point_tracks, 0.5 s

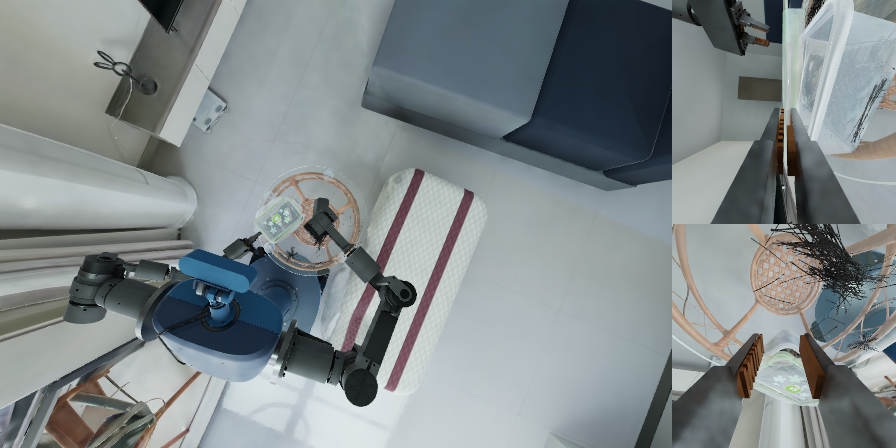R -92 -32 1042, -25 0 97, -11 99 -3, 28. L -353 47 1076, 77 -62 13, -2 18 98, 2. Camera 1168, 0 -3 -100
0: (320.3, 216.0, 0.926)
1: (315.8, 211.6, 1.043)
2: (314.6, 222.2, 1.041)
10: (237.3, 250.9, 1.061)
11: (259.7, 234.6, 1.087)
12: (258.3, 234.0, 1.066)

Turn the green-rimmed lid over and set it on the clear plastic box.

0: (320.2, 216.0, 0.926)
1: (315.8, 211.6, 1.043)
2: (314.6, 222.2, 1.041)
10: (238.0, 251.5, 1.065)
11: (260.3, 235.3, 1.093)
12: (259.1, 234.7, 1.073)
